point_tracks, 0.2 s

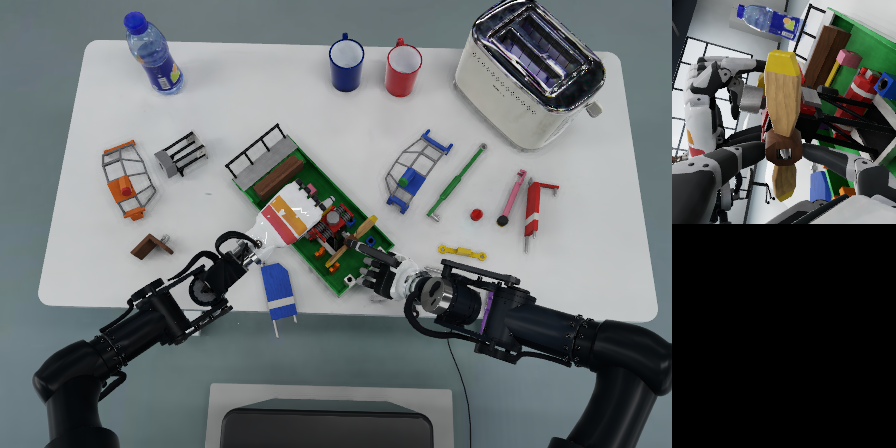R 28 34 946, -82 -49 29, 26 12 96, 23, tips -8 109 204, -9 156 207, -16 119 145, -37 123 145, -55 128 144. L -30 -24 960, 44 -18 88, 60 -67 -44, 44, tips -16 113 185, -12 183 187, 1 134 131, 21 141 129, 39 150 128. Camera 1023, 0 -29 -96
0: (408.4, 277.0, 0.912)
1: (348.6, 241.6, 0.925)
2: (354.1, 243.7, 0.967)
3: (-0.008, 0.109, 0.204)
4: (-0.009, 0.156, 0.207)
5: (-0.016, 0.119, 0.145)
6: (-0.037, 0.123, 0.145)
7: (-0.055, 0.128, 0.144)
10: (285.1, 222.6, 0.855)
11: (329.8, 198.9, 0.946)
12: (309.7, 222.4, 0.974)
13: (-0.016, 0.113, 0.185)
14: (-0.012, 0.183, 0.187)
15: (0.001, 0.134, 0.131)
16: (0.021, 0.141, 0.129)
17: (0.039, 0.150, 0.128)

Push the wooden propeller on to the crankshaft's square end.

0: (409.1, 277.4, 0.911)
1: (350.7, 242.6, 0.935)
2: (353.2, 243.6, 0.954)
10: (286.0, 223.6, 0.855)
11: (324.3, 208.3, 0.955)
12: (317.9, 215.6, 0.964)
13: (-0.016, 0.112, 0.186)
